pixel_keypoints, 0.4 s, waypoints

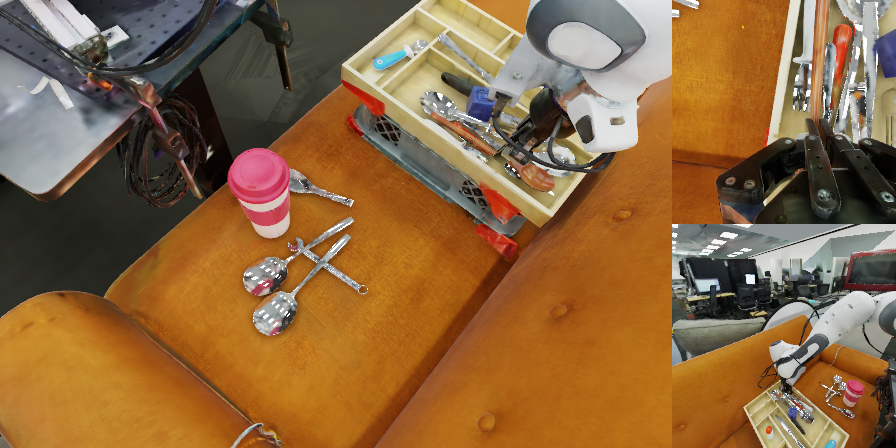R 278 -115 711, -21 31 93, 55 -74 38, 7. Camera 730, -1 -46 -89

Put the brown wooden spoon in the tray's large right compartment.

R717335498662408495672382502
